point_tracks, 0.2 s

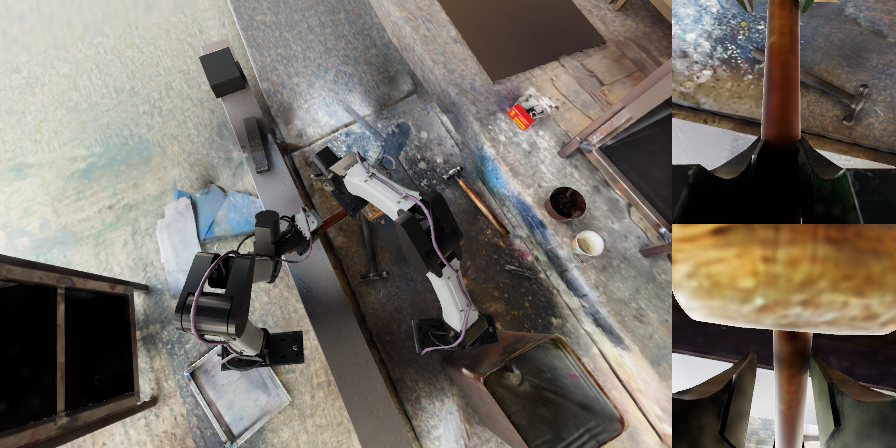R 41 -58 947, 26 9 96, 59 77 -23, 44. L -61 23 931, 70 -35 62, 60 76 -24, 24. Camera 1271, -1 -31 -95
0: (339.9, 197.5, 0.831)
1: (343.4, 196.4, 0.954)
2: (356.3, 212.7, 0.939)
10: (282.1, 248.3, 0.857)
11: (319.7, 237.8, 0.926)
12: (311.0, 226.2, 0.937)

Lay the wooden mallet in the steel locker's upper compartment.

0: (344.9, 190.6, 0.791)
1: (347.1, 190.3, 0.914)
2: (361.3, 206.6, 0.900)
10: (281.1, 247.2, 0.859)
11: (315.7, 232.7, 0.932)
12: (311.6, 227.5, 0.936)
